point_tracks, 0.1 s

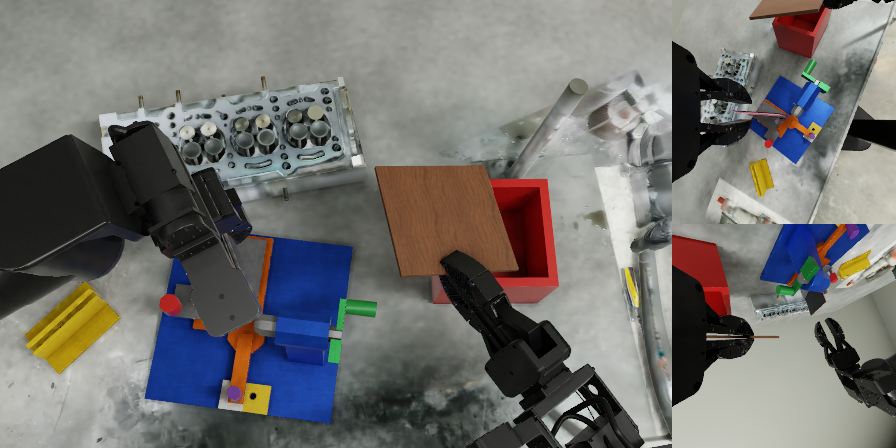R 133 48 809, -57 -77 30, 24 -50 -83, 5. L -136 17 810, 3 21 98, -89 45 -7, 30. Camera 993, 0 -32 -95
0: (519.6, 351.3, 0.773)
1: (448.0, 270.5, 0.820)
2: (456.2, 260.5, 0.799)
10: (194.1, 215.9, 0.693)
11: (198.3, 249.0, 0.808)
12: (237.4, 229.4, 0.812)

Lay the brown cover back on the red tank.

0: (544.2, 375.4, 0.812)
1: (485.8, 288.9, 0.858)
2: (490.5, 283.8, 0.840)
10: (209.9, 231.0, 0.717)
11: (200.2, 256.0, 0.832)
12: (240.3, 240.2, 0.838)
